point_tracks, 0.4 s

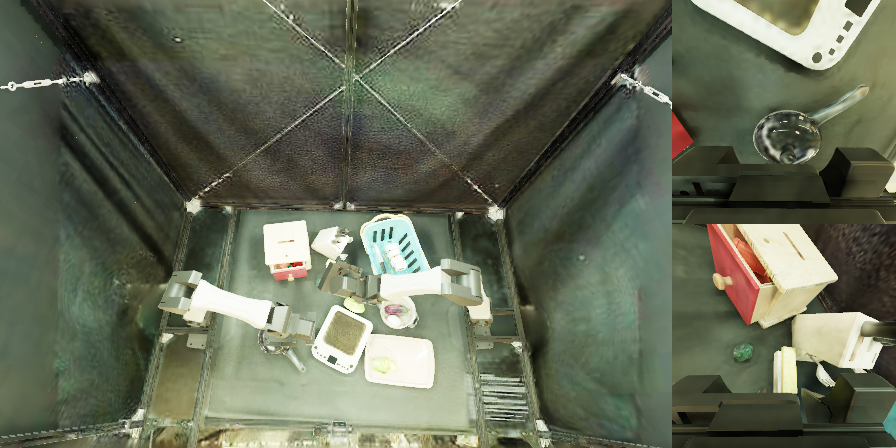R 30 178 1246, -45 -27 85, 43 -90 -6, 54. L -210 342 1120, -8 42 90, -3 91 -42, 44. Camera 1235, 0 -43 -90
0: (361.8, 288.9, 1.143)
1: (339.9, 283.9, 1.248)
2: (349.0, 265.1, 1.244)
10: (265.8, 326.2, 1.012)
11: (268.6, 343.0, 1.107)
12: (270.7, 321.9, 1.134)

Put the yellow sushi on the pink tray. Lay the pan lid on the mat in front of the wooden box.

0: (358.7, 286.3, 1.161)
1: (337.8, 282.0, 1.267)
2: (346.4, 263.1, 1.262)
10: (268.4, 327.7, 1.025)
11: (272.6, 344.9, 1.118)
12: (274.7, 323.5, 1.147)
